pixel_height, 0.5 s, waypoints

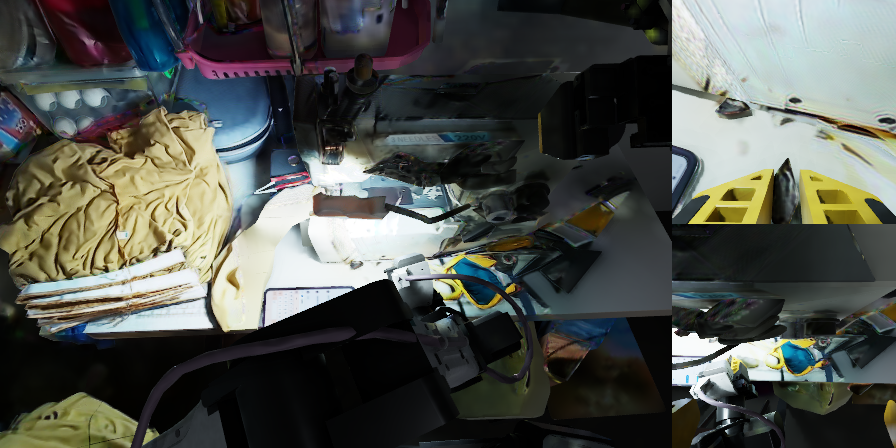R 256 253 243, -3 88 48, 100 0 7, 94. L 114 611 229, -24 52 82, 95 -3 30, 12. Camera 649, 2 87 50, 100 -3 0

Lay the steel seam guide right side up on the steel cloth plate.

R610133396500500500500 L395282051503499499495
